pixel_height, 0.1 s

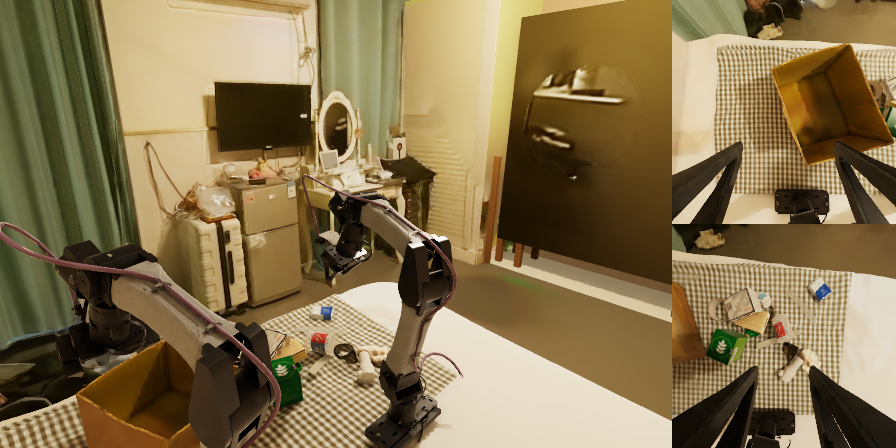R 1 480 999, -29 90 32, 71 -2 70, 51. L -400 455 603, -35 87 36, 72 1 69, 90. Camera 772, 0 32 95, 100 0 0

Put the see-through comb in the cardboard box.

R333281256498487491497 L103358329503509506500
